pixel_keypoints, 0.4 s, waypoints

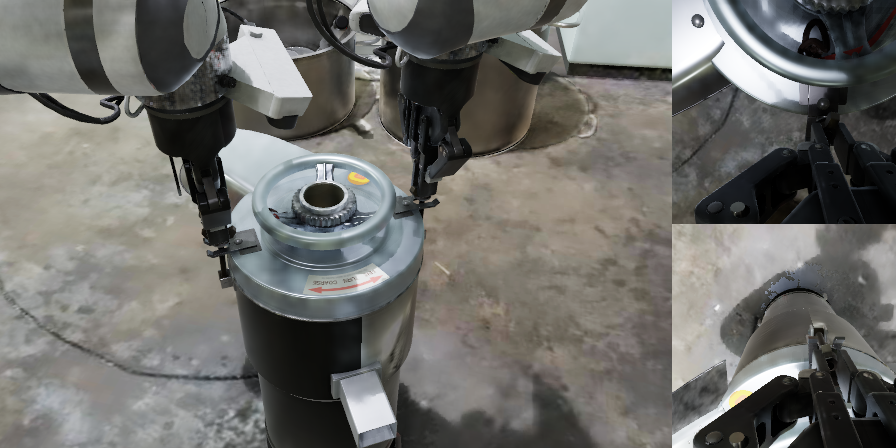R 100 -47 740, -2 76 65, 31 62 -72, 13. L -125 4 684, 4 74 67, 31 63 -71, 13. Camera 428, -1 -76 -66

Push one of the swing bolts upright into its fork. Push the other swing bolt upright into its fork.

R590297496582430491582447503 L369361507383515510388496498
